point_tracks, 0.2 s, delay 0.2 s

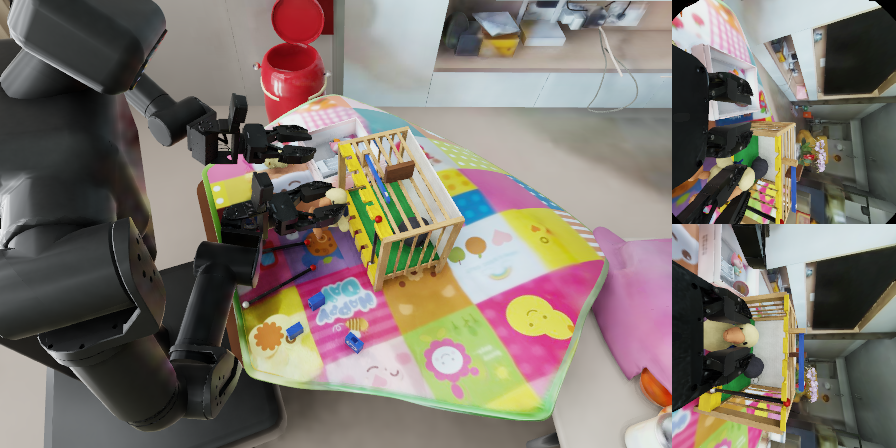R 3 -60 949, 89 -28 36, 44 75 -50, 39. L -66 -198 1003, 93 -7 37, 27 80 -53, 35. Camera 915, 0 -56 -83
0: (289.4, 212.0, 0.906)
1: (331.7, 189.2, 0.964)
2: (342.9, 207.4, 0.934)
10: (261.1, 143.7, 0.959)
11: (312.1, 151.7, 0.988)
12: (306.9, 136.2, 1.017)

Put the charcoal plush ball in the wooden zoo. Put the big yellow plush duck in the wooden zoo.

0: (323.6, 198.3, 0.932)
1: (366.7, 182.4, 0.979)
2: (370.7, 188.2, 0.969)
10: (259.3, 137.9, 0.955)
11: (310.6, 144.8, 0.987)
12: (304.4, 129.4, 1.017)
